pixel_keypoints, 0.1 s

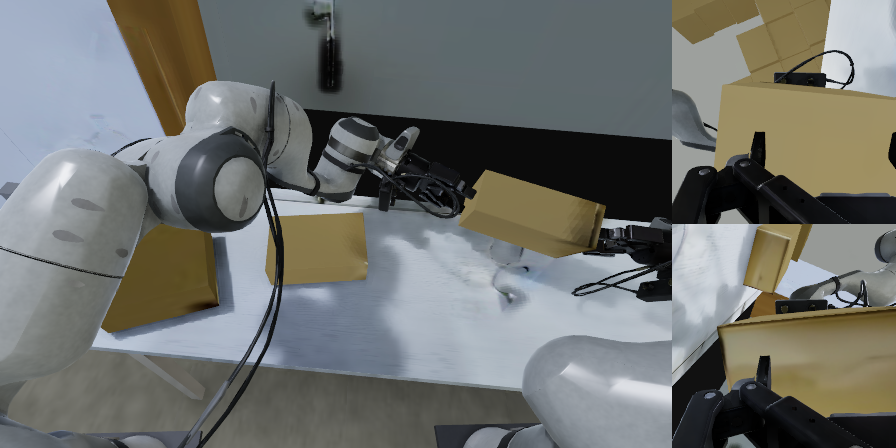R 490 28 692, -98 -12 14, -11 -28 -95, 88. L 286 -44 735, 82 52 -24, 11 28 95, 88. Camera 711, 4 -61 -79

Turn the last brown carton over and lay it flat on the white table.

R797523509720523505747516511 L591428495632482501644467497
